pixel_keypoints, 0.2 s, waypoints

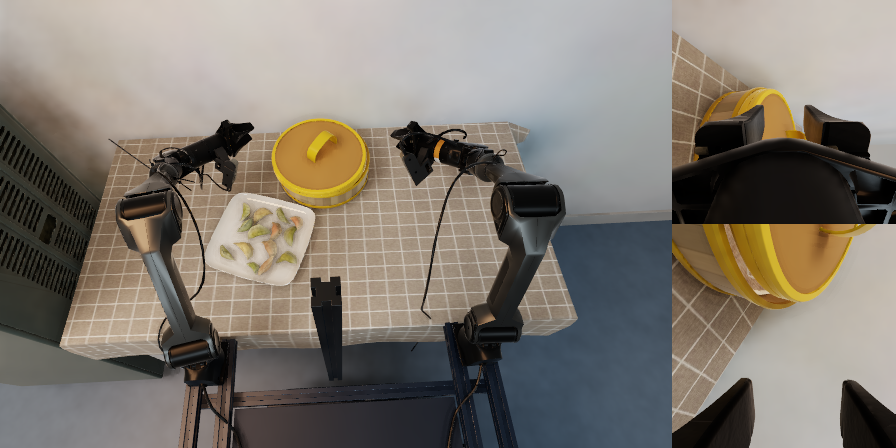R 164 -219 998, -65 -35 67, -45 -54 -71, 36. L -235 -241 1014, 69 -49 53, 32 -46 -83, 36. Camera 936, -1 -48 -88

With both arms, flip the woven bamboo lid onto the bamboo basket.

done
